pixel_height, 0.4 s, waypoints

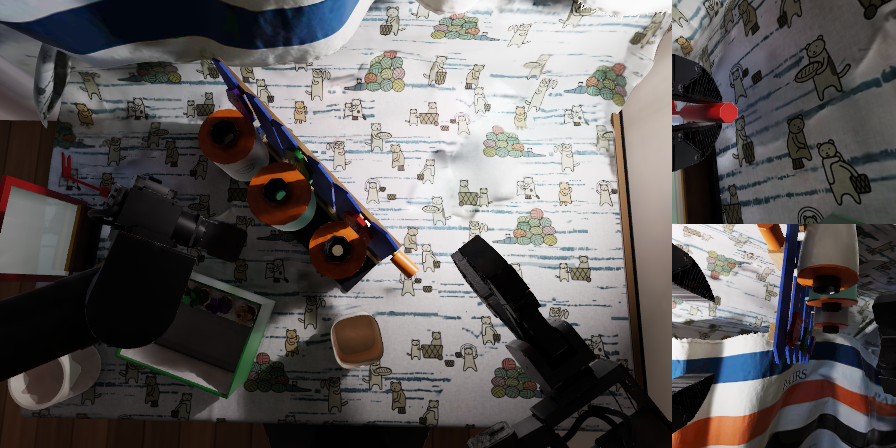R 142 463 39, -56 11 82, -14 -99 4, 64. L -335 642 132, -54 81 23, -36 3 -93, 17. Camera 691, -1 99 15, 100 1 0

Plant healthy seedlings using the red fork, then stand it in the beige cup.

R467251228499499500499 L141189096513479458483
